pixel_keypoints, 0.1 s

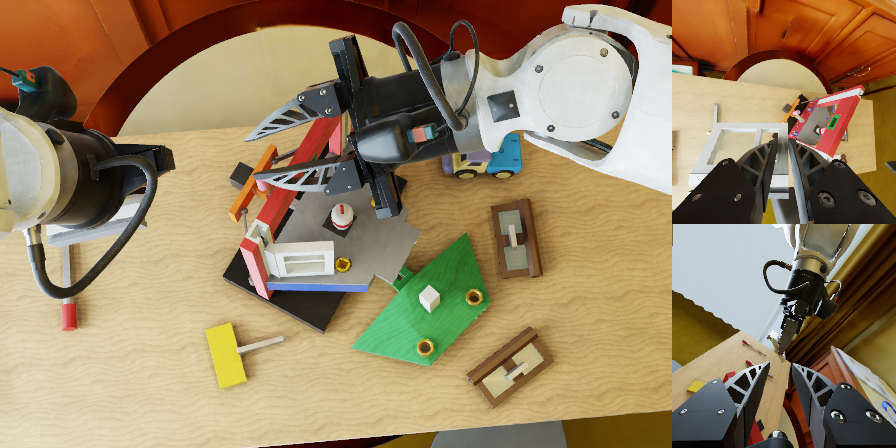R -56 -60 733, -94 21 27, -28 -93 -25, 28. L -173 -33 772, 28 -1 96, 94 -19 -28, 12. Camera 1064, 0 -29 -96

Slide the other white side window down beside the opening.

R518320507397432502372359490 L248410429351427436331436434
